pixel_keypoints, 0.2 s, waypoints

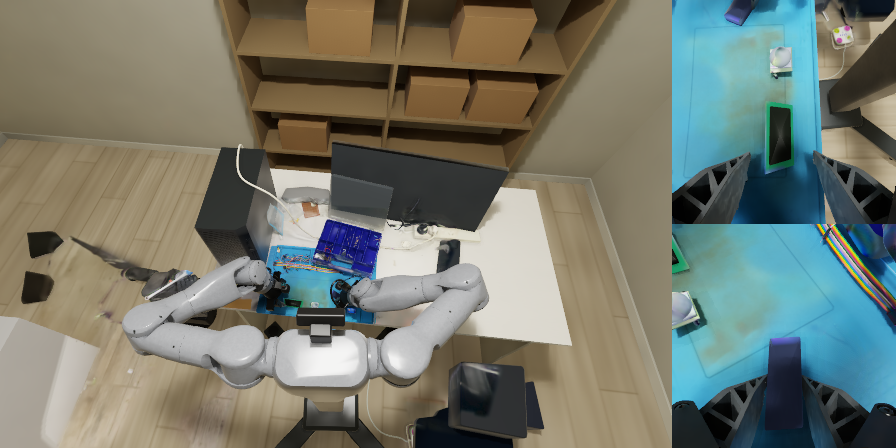R 12 287 1369, -39 20 90, 60 -68 41, 24. L -194 280 1307, 36 48 80, -11 87 -48, 48. Camera 1329, -1 -52 -85

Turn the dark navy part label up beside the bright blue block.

R516606494502610498504604491 L433595499447627497450596501
